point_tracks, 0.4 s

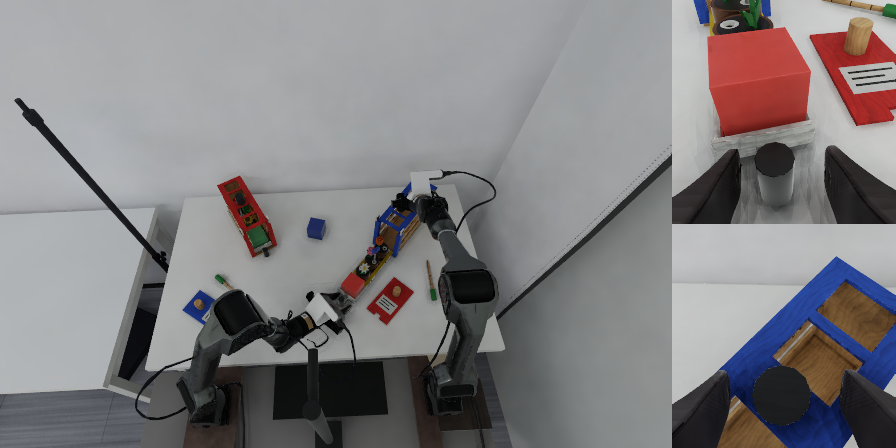R 229 -75 1099, -4 -18 98, 100 -8 3, 60. L 14 234 1059, 71 -26 65, 64 63 -44, 45. Camera 1032, -2 -56 -83
0: (421.4, 204.8, 0.981)
1: (397.8, 200.7, 1.098)
2: (423.5, 198.8, 1.100)
10: (310.1, 320.7, 0.981)
11: (348.0, 311.1, 1.045)
12: (333.9, 295.1, 1.074)

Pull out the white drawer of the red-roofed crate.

0: (422.0, 203.7, 0.970)
1: (398.0, 199.2, 1.087)
2: (424.0, 197.3, 1.089)
10: (308.1, 321.1, 0.975)
11: (346.1, 311.3, 1.041)
12: (331.8, 295.3, 1.069)
